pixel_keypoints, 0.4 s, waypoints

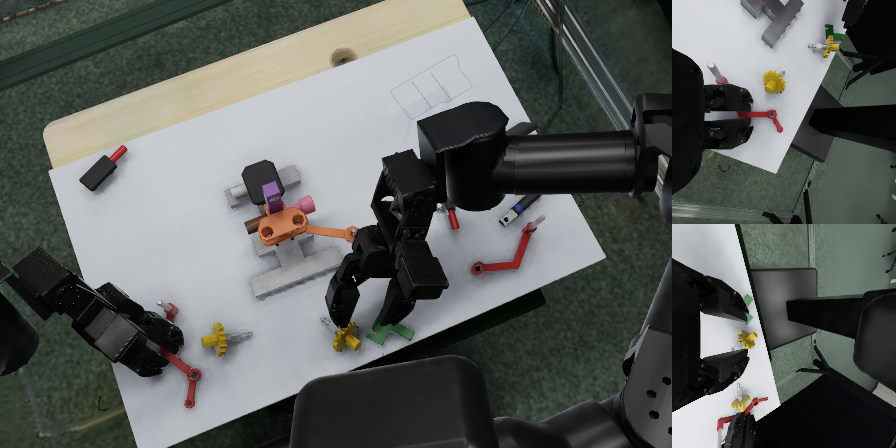R 42 145 969, -20 79 58, -95 -1 -31, 53. L -262 200 1012, 40 52 75, -59 78 -22, 12. Camera 1046, 1 -28 -96

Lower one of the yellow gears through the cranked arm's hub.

R543538518544626521508651492 L281646500328701501336686499
